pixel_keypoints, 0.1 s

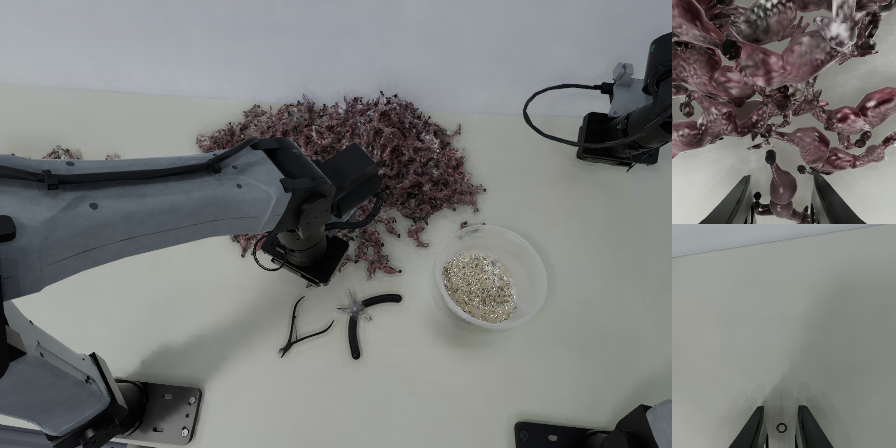R 427 -121 615, 12 4 99, 98 17 -12, 16. L -40 68 557, 2 44 90, 87 43 -23, 29. Camera 548, -5 -40 -91

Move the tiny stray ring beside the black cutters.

R797368507740399505756402507 L466520508484576508462558504
